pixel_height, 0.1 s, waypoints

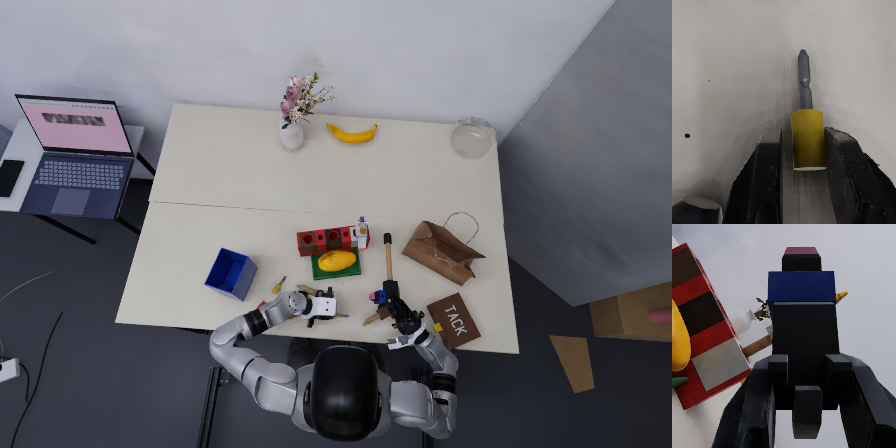R 157 979 153, -63 -31 71, 47 -88 4, 26. L 1 1108 133, 66 75 -8, -10 -2 -100, 18. Camera 1124, 1 93 35, 100 -1 0

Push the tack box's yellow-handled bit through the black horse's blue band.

R391300145500500500474 L332314015500500499482
